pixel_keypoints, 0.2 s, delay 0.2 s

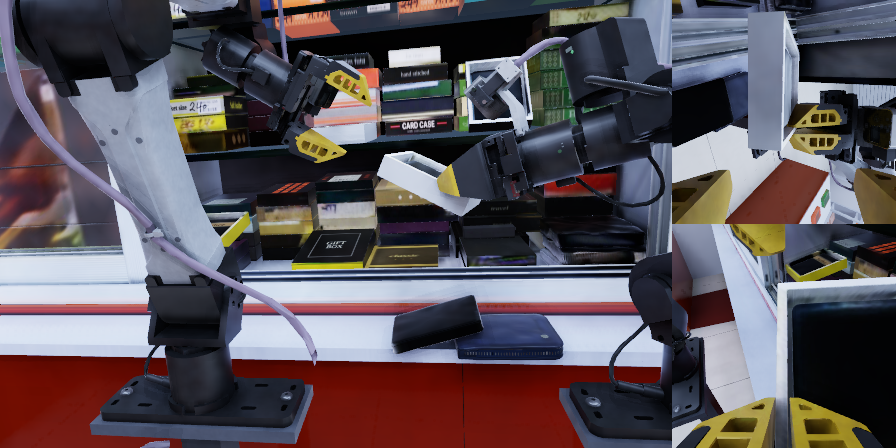R 129 -49 537, -82 21 52, 50 -16 85, 6. L 16 -122 582, 87 50 1, 47 -80 -37, 62. Camera 257, -8 -97 -21

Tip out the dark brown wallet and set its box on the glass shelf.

R734376479611414461615411457 L428272495529296493501381492
